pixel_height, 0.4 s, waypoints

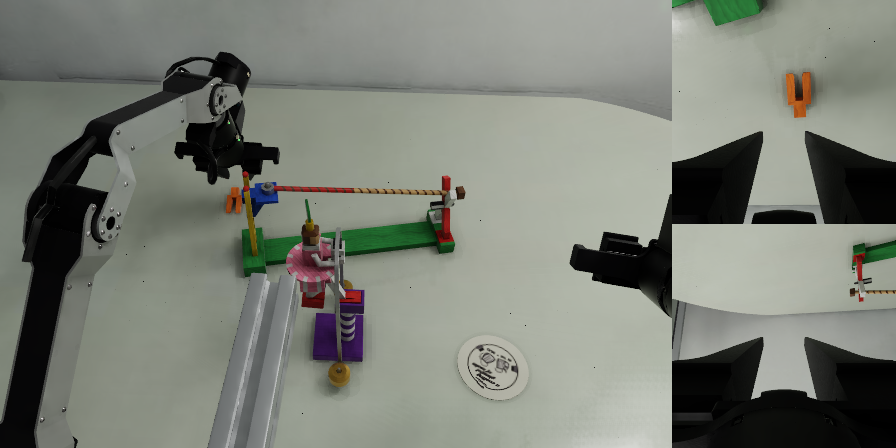R 320 441 357, 18 58 79, -97 0 23, 40. L -170 635 683, 4 93 37, -100 1 9, 37. Camera 708, 0 75 67, 100 0 0

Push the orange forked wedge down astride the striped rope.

R636250267500500500501 L232185048499492501501
